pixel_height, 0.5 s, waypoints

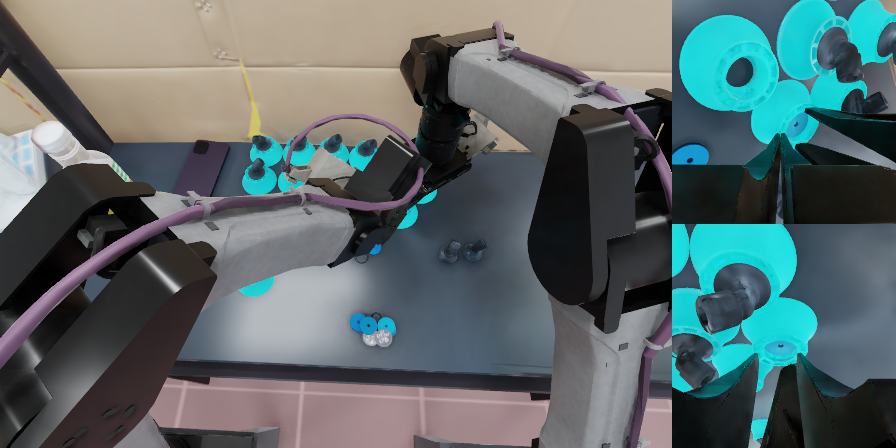R 103 535 317, 1 100 -3, 53 -3 -85, 28. L 76 539 292, 14 78 61, 55 -58 60, 0. Camera 578, -2 89 45, 100 2 0

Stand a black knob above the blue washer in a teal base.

R436196084514501494499 L389213036500500500500
